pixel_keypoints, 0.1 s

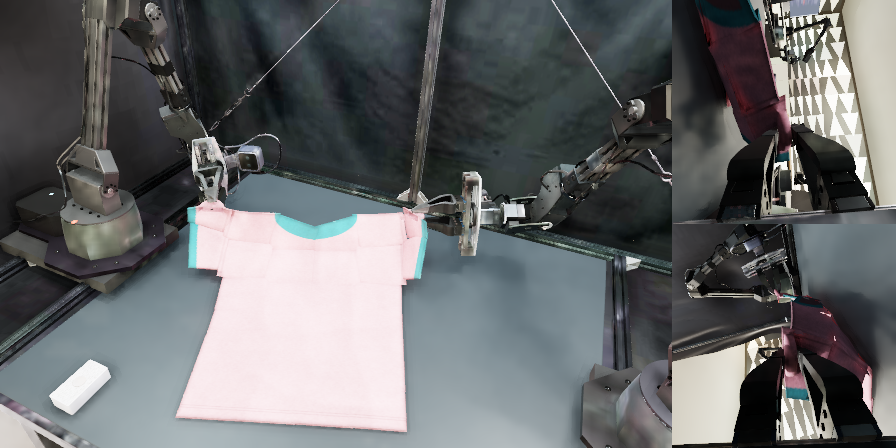R 146 -16 858, -100 0 9, 3 93 37, 11. L -228 -38 877, 35 62 -70, 0 -74 -67, 11. Camera 588, 2 -82 -57

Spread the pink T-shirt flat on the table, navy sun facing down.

R647490499580483504580499499 L369417506377460509379473500
